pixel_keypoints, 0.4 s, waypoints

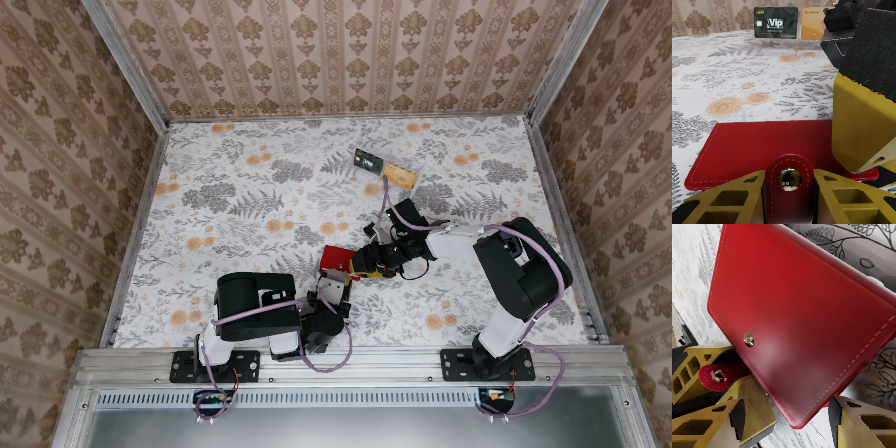R 61 115 982, -74 44 50, 64 26 72, 45. L 7 125 978, 29 -73 61, 96 25 -15, 20. Camera 954, -3 -49 -87

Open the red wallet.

R564534496516561499529567495 L488641500507578502499575498
